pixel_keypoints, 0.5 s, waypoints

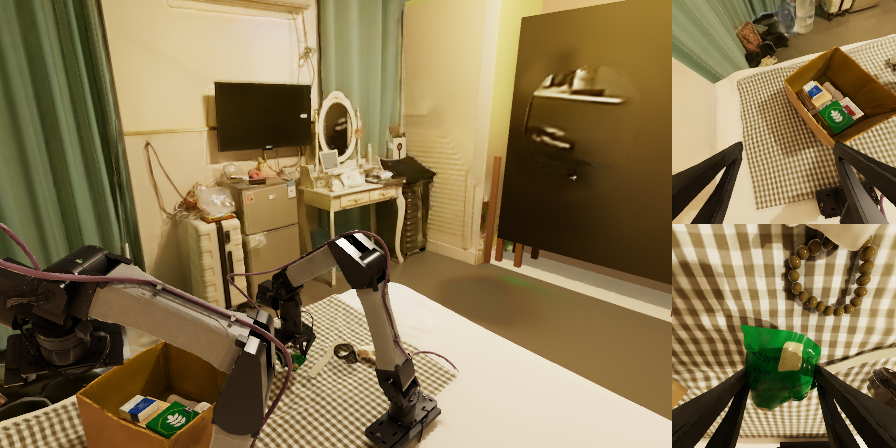R -118 374 1131, 3 95 31, 75 -22 63, 64. L -414 218 634, -40 56 73, 86 -3 50, 89. Camera 772, 0 -95 -32

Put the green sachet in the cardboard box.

R414591387396659393425651388 L230668500279698502191720498
